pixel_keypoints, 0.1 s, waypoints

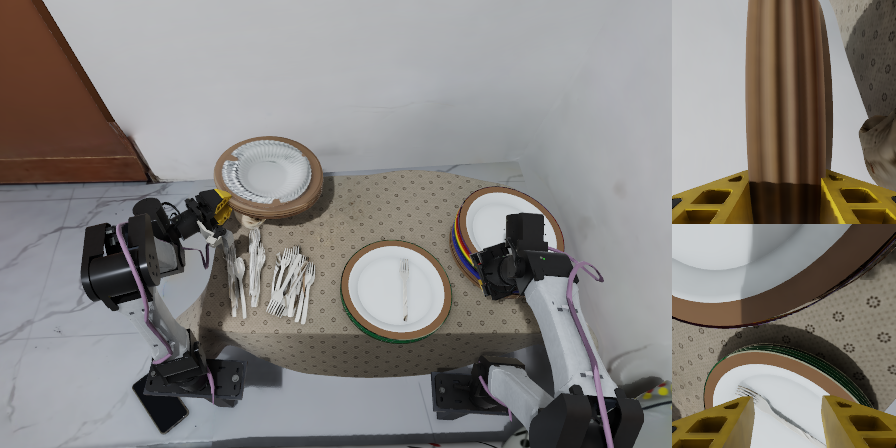R 316 104 903, -10 13 99, 32 94 -9, 34. L -261 -54 988, 75 -51 42, -7 57 82, 29. Camera 965, 2 -51 -86

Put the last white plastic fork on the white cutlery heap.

R659563506627557505640585504 L347505500393470488392463512
